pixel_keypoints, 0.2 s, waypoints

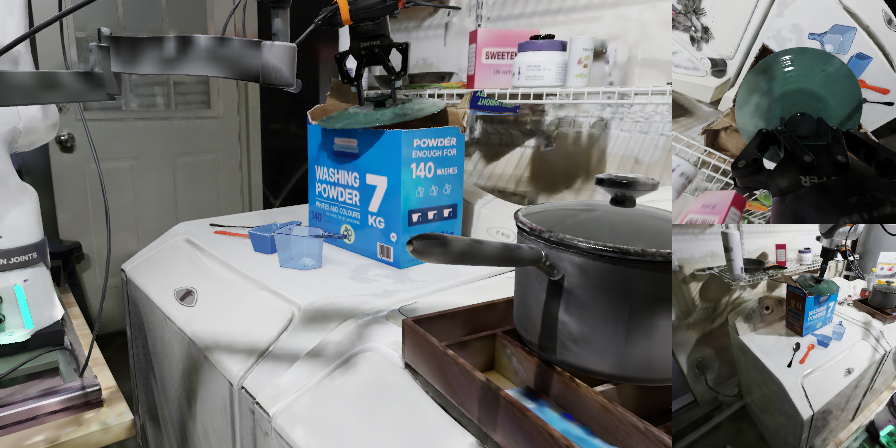R 80 -235 1011, 16 93 34, -95 5 31, 55. Camera 307, 0 -97 -24

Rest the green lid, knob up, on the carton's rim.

R534209507552306515535310502
